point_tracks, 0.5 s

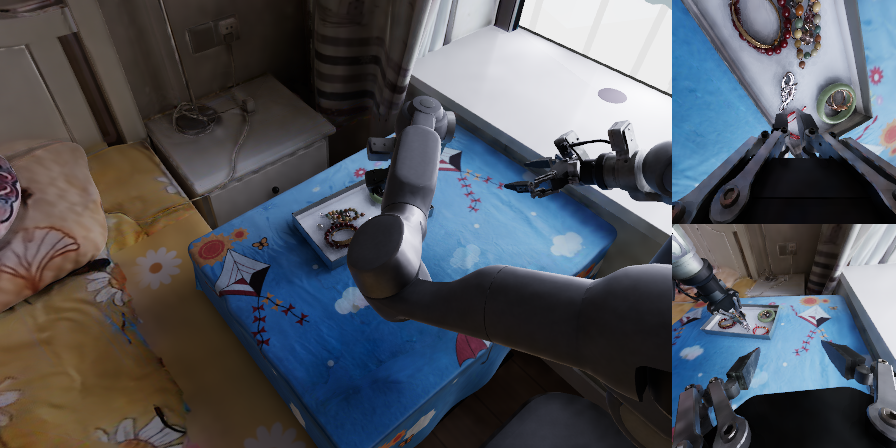R 387 -104 1055, -62 -3 79, 66 -56 50, 88. L 130 -33 1158, -10 51 85, -6 -86 51, 14. Camera 904, 0 -66 -75
0: (572.1, 172.7, 0.961)
1: (504.0, 188.7, 1.028)
2: (528.3, 162.9, 1.082)
10: (402.0, 180.1, 1.055)
11: (390.4, 204.0, 1.166)
12: (392.1, 216.2, 1.149)

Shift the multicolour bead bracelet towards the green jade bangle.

10: (402.6, 181.6, 1.053)
11: (387.5, 207.3, 1.161)
12: (386.4, 219.2, 1.141)
